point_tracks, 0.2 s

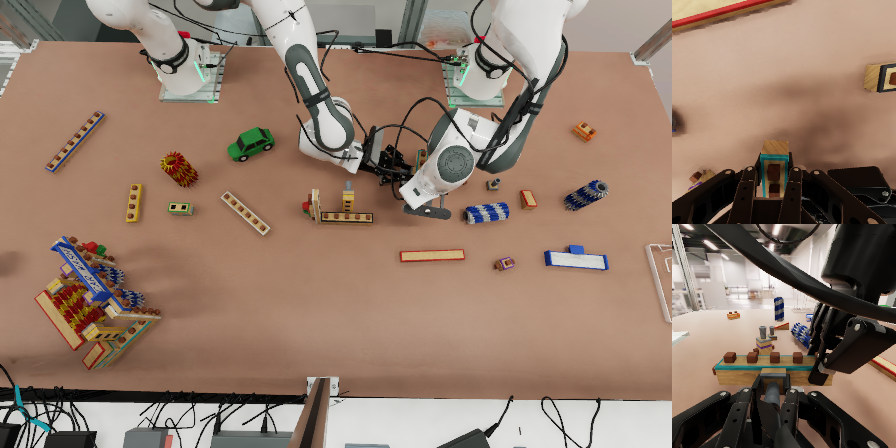R 228 -159 981, 94 26 20, -19 93 -32, 31. L 250 -100 960, 5 6 100, -98 -17 6, 32. Camera 935, 0 -32 -95
0: (373.7, 161.3, 0.957)
1: (410.1, 165.7, 0.989)
2: (408.3, 180.2, 0.973)
10: (427.6, 183.7, 0.841)
11: (409.6, 189.8, 0.962)
12: (426.7, 192.6, 0.959)

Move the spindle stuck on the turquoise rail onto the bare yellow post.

0: (372.8, 162.1, 0.958)
1: (408.6, 171.0, 0.985)
2: (407.8, 176.7, 0.979)
10: (429.5, 184.9, 0.840)
11: (416.8, 191.7, 0.961)
12: (423.4, 192.7, 0.959)
